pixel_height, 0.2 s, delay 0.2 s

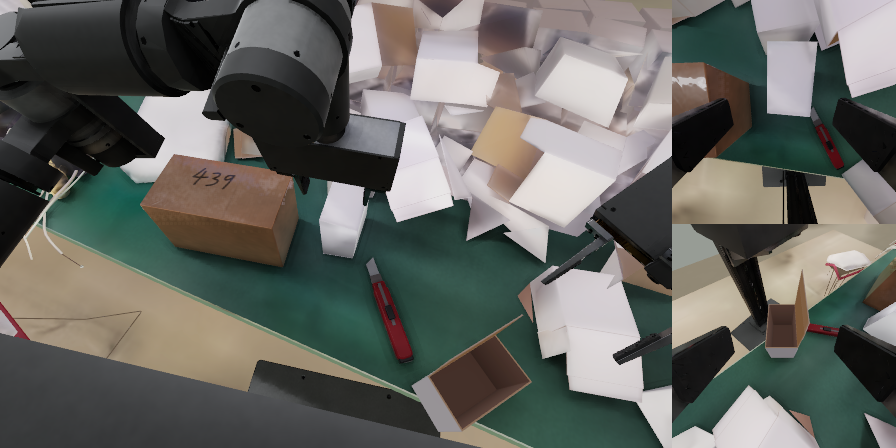R 276 338 108, -66 66 -35, -47 0 88, 86. L 4 375 306, 6 96 27, 97 0 -22, 86. Base. Head 12 58. Camera 562, 1 84 55, 100 -1 0

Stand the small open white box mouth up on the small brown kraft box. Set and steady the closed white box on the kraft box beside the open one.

R573320203500500500500 L338195173500501500500 E500500
